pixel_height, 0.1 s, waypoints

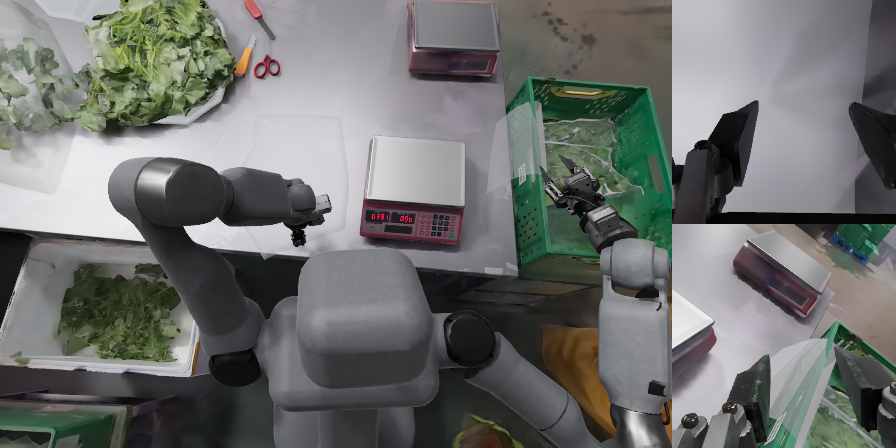R 521 767 422, -11 39 91, 75 -57 34, 44. L -112 1055 340, -9 99 7, 28 9 -96, 58. Camera 1075, 1 94 33, 100 -1 0

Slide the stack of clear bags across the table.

R552164308499500500501 L295234022499500500502
